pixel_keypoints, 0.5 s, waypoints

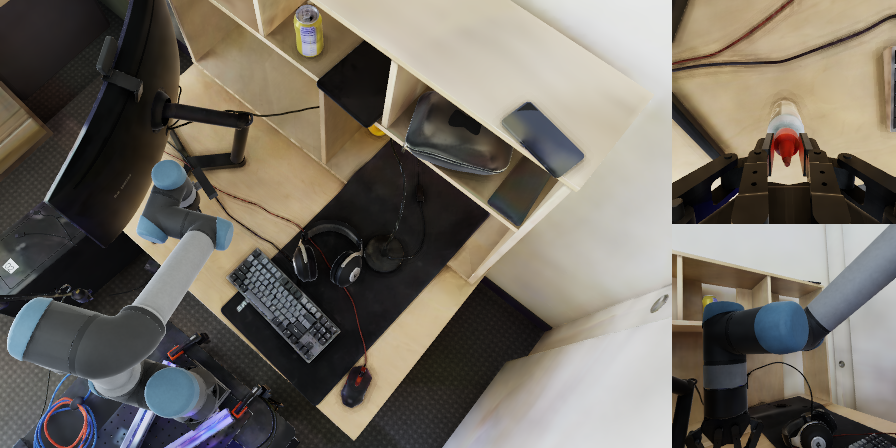R -405 -28 1591, 0 32 95, 57 78 -26, 22. Camera 1644, 0 -32 -95

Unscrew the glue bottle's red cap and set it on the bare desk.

R345493477354510476358518480
